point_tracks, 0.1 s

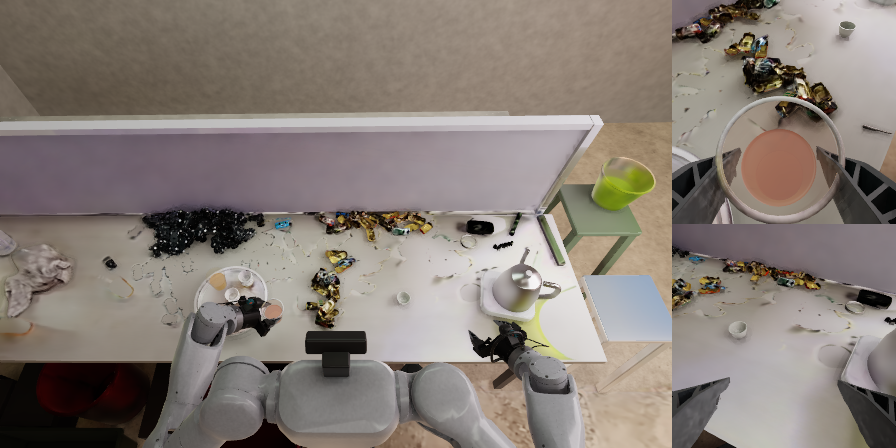R 427 300 1157, -26 -28 92, 94 -30 17, 82. L -200 281 1263, 57 4 82, 61 64 -46, 58. Camera 1333, -2 -57 -82
0: (510.9, 351.4, 1.046)
1: (467.9, 333.6, 1.149)
2: (498.8, 321.5, 1.166)
10: (243.9, 318.8, 1.165)
11: (279.6, 322.2, 1.245)
12: (266.3, 303.9, 1.281)

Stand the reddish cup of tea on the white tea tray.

10: (232.8, 319.9, 1.167)
11: (268.7, 321.5, 1.251)
12: (254.7, 304.7, 1.285)
